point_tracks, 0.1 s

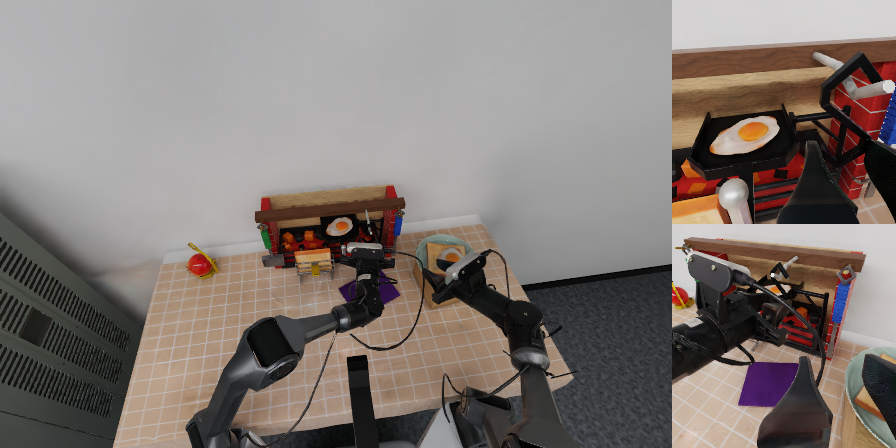R 240 110 783, -53 -36 77, 82 -44 36, 42. L 90 52 914, 10 -66 74, 100 8 -6, 37. Camera 939, -3 -65 -76
0: (477.5, 295.6, 0.691)
1: (425.6, 275.6, 0.772)
2: (443.7, 263.1, 0.794)
10: (366.8, 275.6, 0.825)
11: (377.9, 243.3, 0.912)
12: (357.9, 241.7, 0.916)

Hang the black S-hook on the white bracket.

10: (367.4, 276.6, 0.833)
11: (377.8, 244.7, 0.920)
12: (360.1, 243.2, 0.924)
